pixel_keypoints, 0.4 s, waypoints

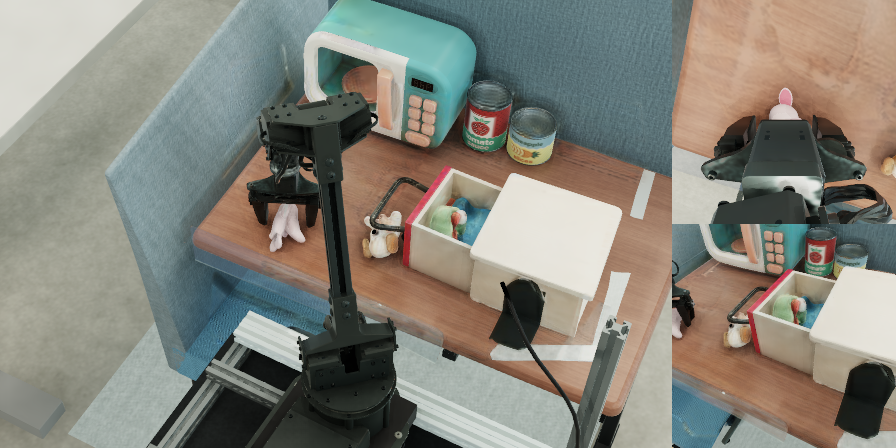R -65 -12 1437, 0 65 76, 100 5 -4, 56. Camera 1089, -1 -66 -75

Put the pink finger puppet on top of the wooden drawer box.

R448393501444488500459489501
